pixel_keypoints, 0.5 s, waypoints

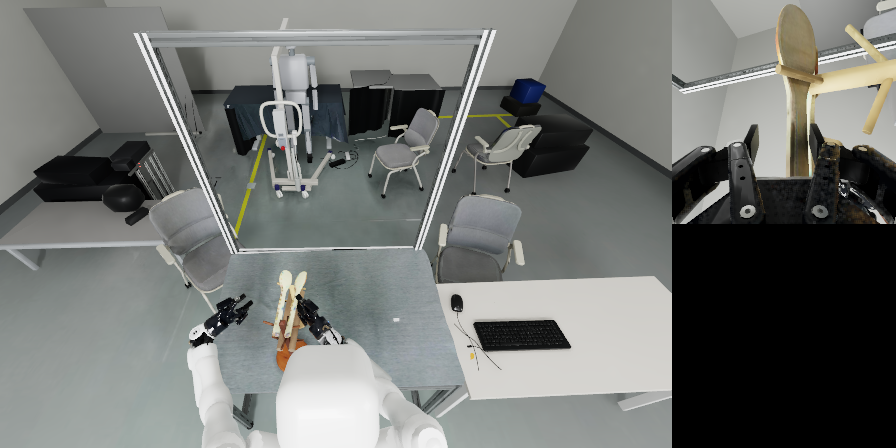R -156 304 1084, -68 -67 31, -33 65 68, 49. L -358 304 1087, 76 -61 23, 35 68 64, 49. Camera 1278, 0 -71 -71

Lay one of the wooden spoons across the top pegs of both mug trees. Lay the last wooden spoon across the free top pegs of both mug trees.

R499653490481611487475625495 L386644500417620503406605496
